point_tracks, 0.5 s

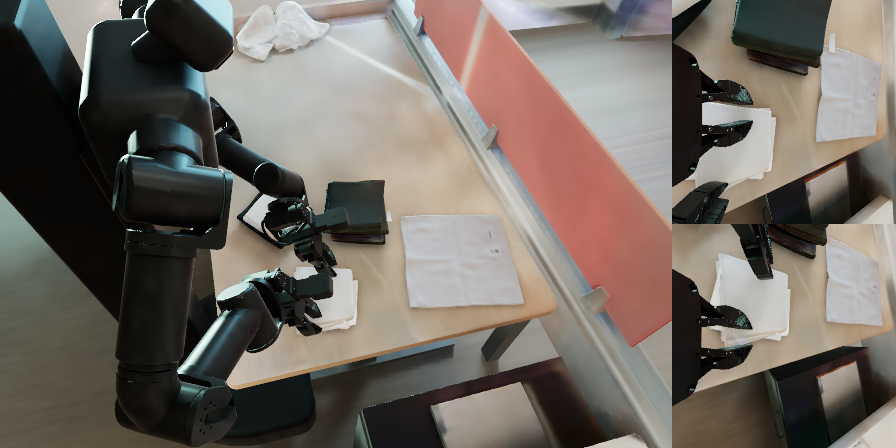R -51 245 1142, 42 49 77, 4 84 -55, 29. L -13 120 1233, 42 56 71, 4 77 -63, 29. Camera 1122, 0 -59 -81
0: (292.0, 305.5, 1.050)
1: (315.5, 313.0, 1.156)
2: (315.8, 331.9, 1.129)
10: (310.4, 244.8, 1.148)
11: (331.3, 276.2, 1.218)
12: (330.7, 261.0, 1.249)

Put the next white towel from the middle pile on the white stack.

0: (291.1, 297.8, 1.027)
1: (315.2, 305.8, 1.133)
2: (315.6, 325.3, 1.106)
10: (308.1, 236.9, 1.125)
11: (329.5, 269.5, 1.195)
12: (328.8, 253.8, 1.227)
